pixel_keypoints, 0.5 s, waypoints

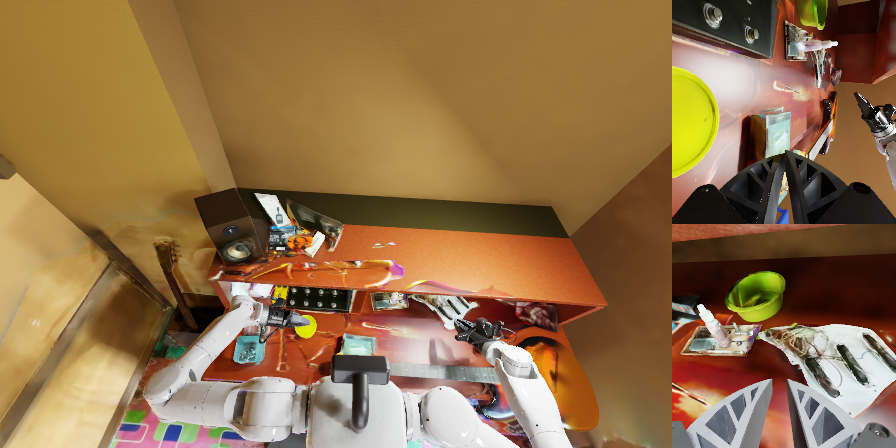R 467 381 1105, -30 -24 92, 95 -5 30, 12. L -113 386 1120, 89 28 35, 45 -57 -69, 9. Camera 1251, 2 -63 -78

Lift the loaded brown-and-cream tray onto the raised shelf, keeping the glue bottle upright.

R612661588592636583596637579 L497631538518630577515633565
